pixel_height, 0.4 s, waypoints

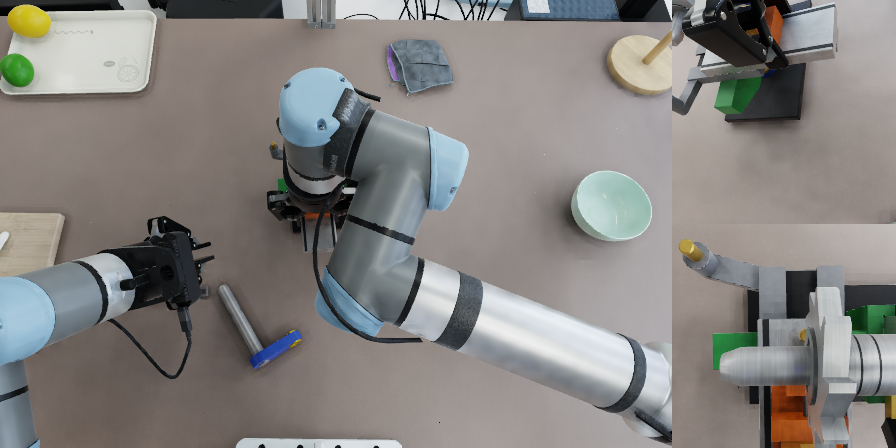R -21 661 253, 0 100 1, 99 0 11, 57. L -197 648 188, 35 82 45, 20 40 -89, 18. Camera 774, 1 94 34, 100 -1 0

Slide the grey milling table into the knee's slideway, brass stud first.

R317212112500500500459 L203253125500500500501
